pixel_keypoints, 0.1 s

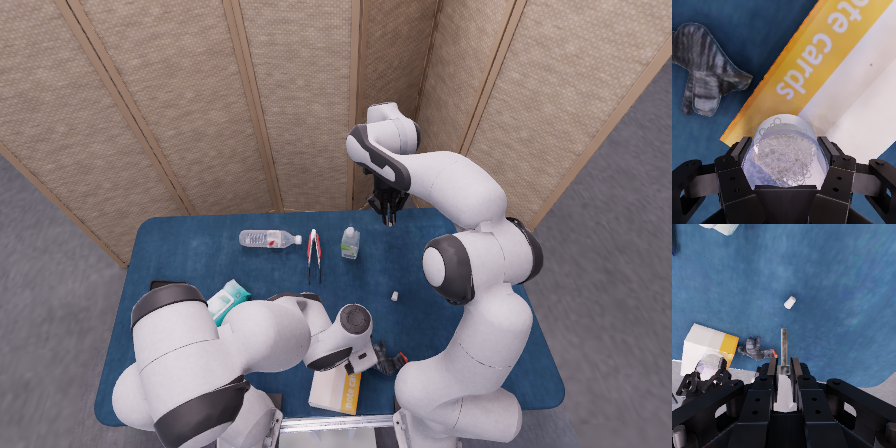R 159 -16 1101, 12 90 42, 96 -21 17, 11. L 34 372 1090, -2 50 86, -89 38 -25, 56. Camera 1205, -1 -56 -83

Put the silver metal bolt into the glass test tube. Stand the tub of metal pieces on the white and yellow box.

R547429472549490467555487472 L513674500505692505516684496
